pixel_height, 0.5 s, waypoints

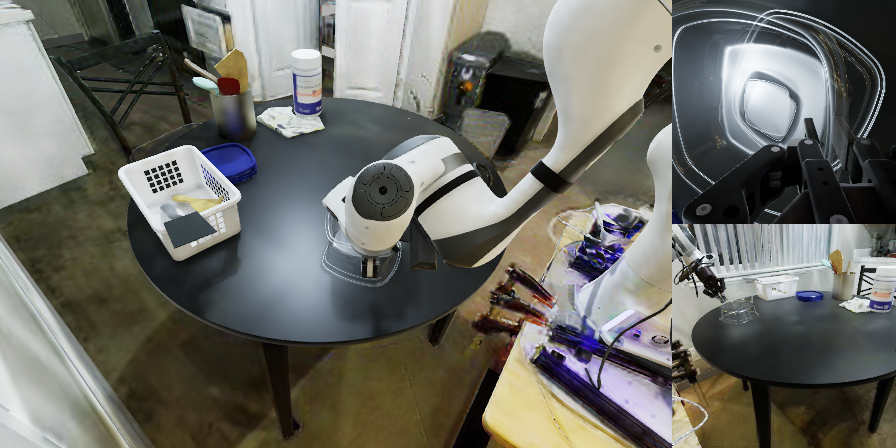R 74 546 495, 5 86 50, -2 51 -86, 19. Camera 639, 1 69 72, 100 -2 0

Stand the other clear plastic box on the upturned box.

R365251090500499502499
